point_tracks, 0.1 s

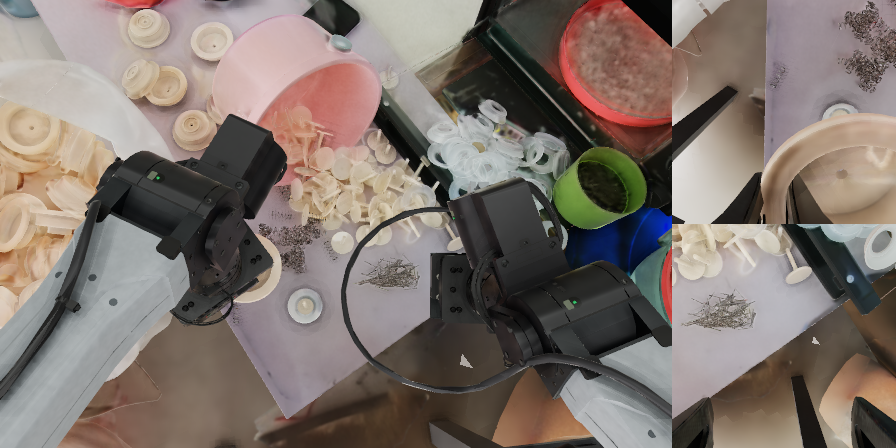R 156 63 579, 4 -1 100, 100 1 -4, 69. L -127 67 566, -11 30 95, 79 -56 27, 14. Camera 775, 0 -27 -96
0: (505.5, 295.3, 0.459)
1: (434.5, 279.0, 0.581)
2: (514.3, 279.8, 0.578)
10: (207.1, 258.4, 0.453)
11: (233.7, 275.4, 0.571)
12: (208.0, 293.3, 0.562)

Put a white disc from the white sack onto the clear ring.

0: (513.1, 295.7, 0.451)
1: (436.8, 278.6, 0.572)
2: (518.2, 276.2, 0.570)
10: (235.1, 278.5, 0.458)
11: (255.5, 293.4, 0.575)
12: (240.2, 303.4, 0.570)
